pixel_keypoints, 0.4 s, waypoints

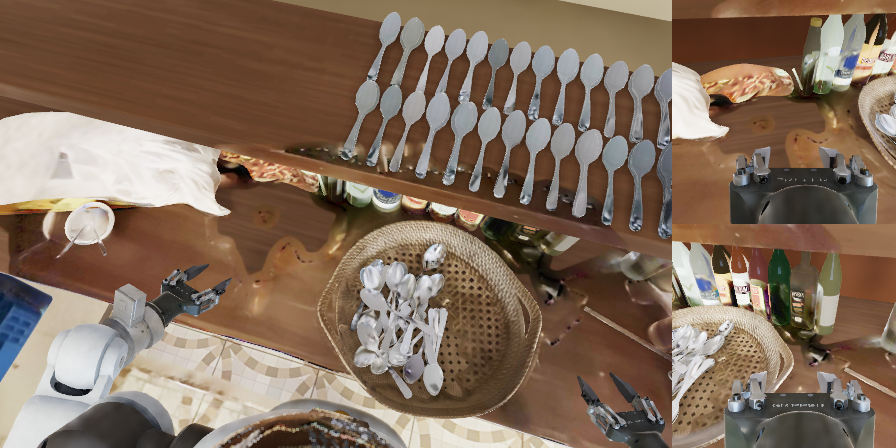R 483 286 808, -9 -50 86, 100 -7 7, 61. L -247 102 906, 43 -35 83, 86 43 -27, 60. Camera 1050, 0 -44 -90

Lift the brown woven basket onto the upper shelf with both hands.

R729868534686775521715788533 L408577590460565565439547579
